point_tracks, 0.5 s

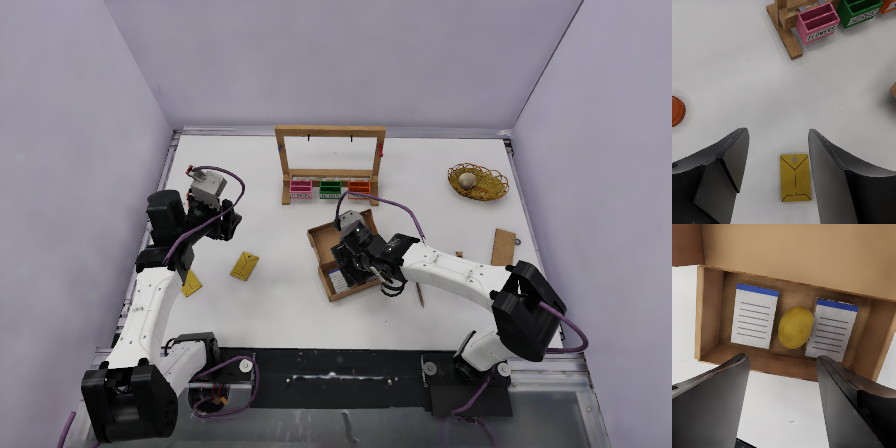R 51 112 951, -28 4 96, 86 -44 27, 53. L -258 -26 904, 38 -49 78, 91 37 -21, 52. Camera 974, 1 -50 -87
0: (374.3, 272.4, 0.836)
1: (343.9, 275.4, 0.941)
2: (368.5, 261.7, 0.961)
10: (194.4, 239.5, 0.810)
11: (241.0, 218.6, 0.897)
12: (215.5, 207.8, 0.912)

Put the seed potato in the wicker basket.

0: (378.2, 277.6, 0.831)
1: (349.0, 279.1, 0.939)
2: (375.0, 266.9, 0.956)
10: (194.4, 239.4, 0.810)
11: (241.1, 218.6, 0.897)
12: (215.3, 207.6, 0.912)
